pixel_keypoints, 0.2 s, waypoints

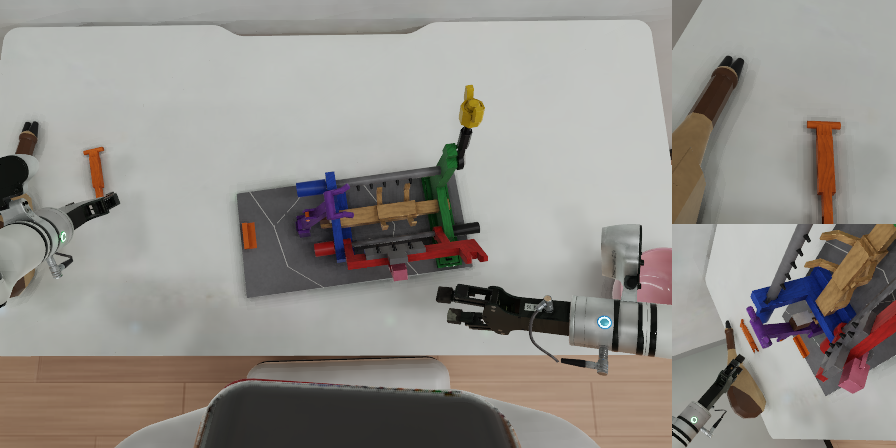R 152 105 662, -88 -3 47, 38 54 75, 58. L -387 -30 817, -9 -26 96, 96 -26 2, 58. Camera 861, -2 -22 -98

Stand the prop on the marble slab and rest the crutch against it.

R719640499610601497624642502 L219504509276465508224482506
